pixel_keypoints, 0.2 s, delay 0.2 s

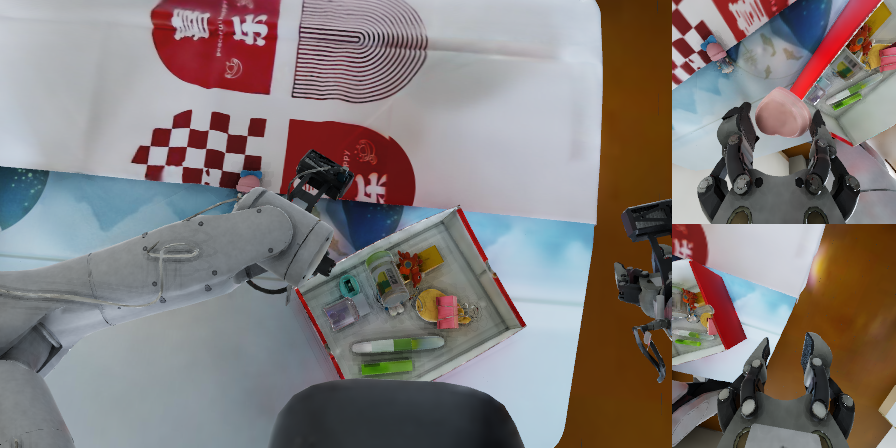R 401 56 1104, -11 -31 94, 98 -21 4, 46. L -47 38 1141, 6 9 99, 86 50 -10, 74. Camera 1287, 0 -19 -98

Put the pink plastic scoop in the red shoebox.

R842617500777570500820555500 L516641498531667499505623497
